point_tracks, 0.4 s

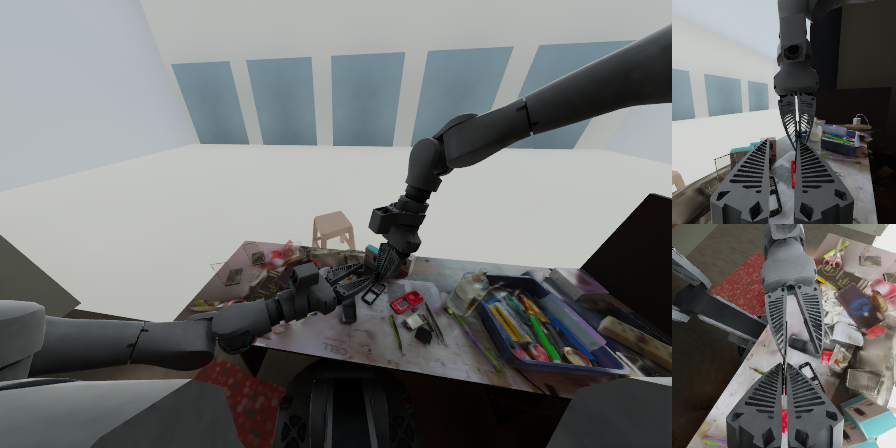R 126 154 545, -26 90 36, -38 -44 82, 4. L 80 139 547, 87 -23 44, 49 46 -74, 45. Base. Camera 608, -2 -84 -54
0: (396.1, 241.9, 0.502)
1: (382.8, 281.4, 0.535)
2: (378.0, 275.8, 0.554)
10: (326.5, 288.9, 0.495)
11: (371.3, 280.7, 0.523)
12: (357.5, 265.7, 0.571)
base: (0.000, 0.000, 0.000)

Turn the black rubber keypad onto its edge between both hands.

0: (396.3, 239.2, 0.515)
1: (383.4, 277.1, 0.552)
2: (379.5, 272.5, 0.569)
10: (325.8, 289.2, 0.495)
11: (370.6, 281.2, 0.524)
12: (356.9, 266.2, 0.572)
